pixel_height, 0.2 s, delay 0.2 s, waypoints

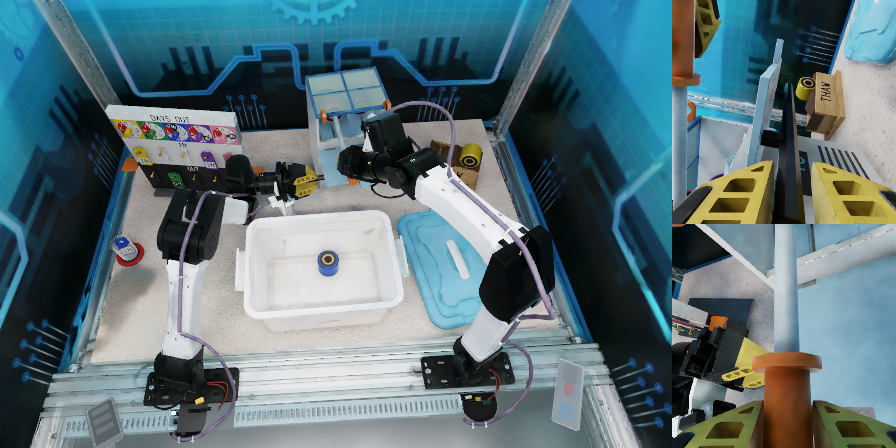R 30 701 599, -49 65 59, 85 49 17, 21. L -55 800 631, 100 -3 7, 5 98 -20, 18. Camera 945, 0 85 53, 100 0 0

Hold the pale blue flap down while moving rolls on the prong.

R348163246501500501479 L313180144498500500499
